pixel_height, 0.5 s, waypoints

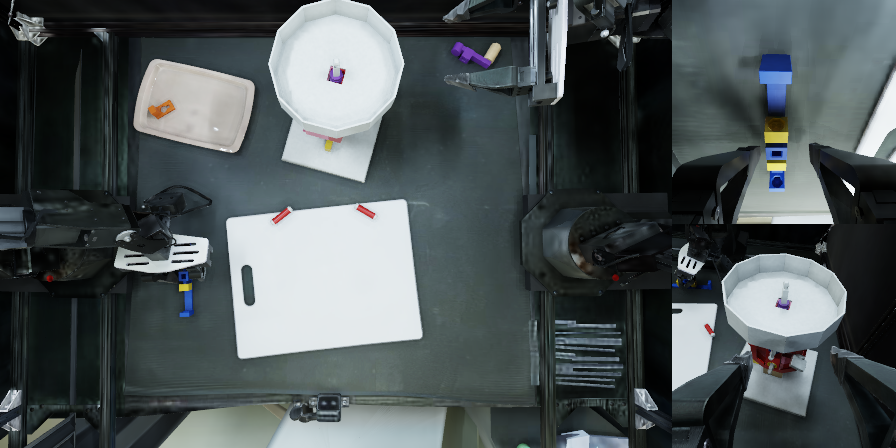R 143 403 219, -94 34 0, -4 -10 99, 61. L -279 677 -81, 4 91 -40, 100 -2 6, 43. Camera 701, 1 100 3, 100 -1 0

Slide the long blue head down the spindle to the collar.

R455048298500500500501 L187278022499500501501
